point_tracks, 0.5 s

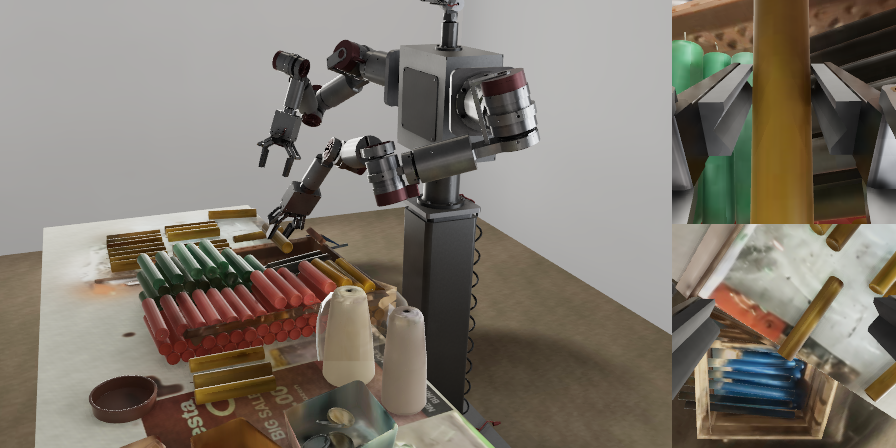R -206 -166 2365, -28 93 21, -85 -35 40, 82. L -167 32 2075, -45 64 63, 87 16 47, 33. Camera 911, 0 -94 -34
0: (282.7, 137.5, 2.339)
1: (285.7, 178.0, 2.344)
2: (260.1, 167.9, 2.386)
10: (294.9, 207.9, 2.000)
11: (285.8, 236.7, 2.087)
12: (268.9, 233.8, 2.063)

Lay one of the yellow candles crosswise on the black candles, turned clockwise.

10: (294.3, 213.1, 2.005)
11: (282.9, 241.4, 2.088)
12: (269.8, 239.3, 2.068)
